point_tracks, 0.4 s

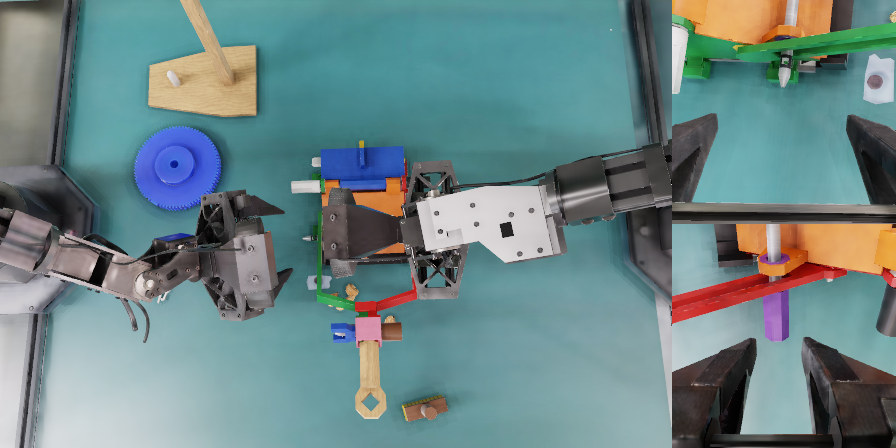R 123 10 727, 13 5 99, -4 -100 5, 25. L -72 24 752, 65 -15 75, 15 99 7, 70. Camera 792, -5 -22 -97
0: (438.5, 227.6, 0.608)
1: (434.6, 249.6, 0.726)
2: (433.0, 213.7, 0.728)
10: (205.0, 260.6, 0.662)
11: (285.8, 276.8, 0.755)
12: (275.2, 208.2, 0.749)

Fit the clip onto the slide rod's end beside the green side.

0: (439.0, 228.4, 0.599)
1: (432.7, 250.8, 0.717)
2: (431.0, 214.0, 0.719)
10: (204.8, 260.5, 0.662)
11: (285.7, 276.9, 0.755)
12: (275.2, 208.1, 0.749)
